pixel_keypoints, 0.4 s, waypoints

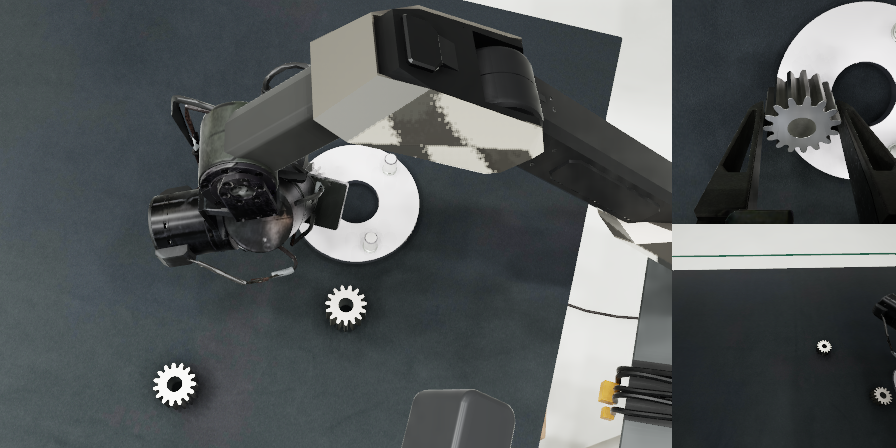R -33 -41 832, 14 -18 97, 97 24 -10, 41. Camera 808, 0 -37 -93

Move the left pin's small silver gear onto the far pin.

R453430505462429505481436510
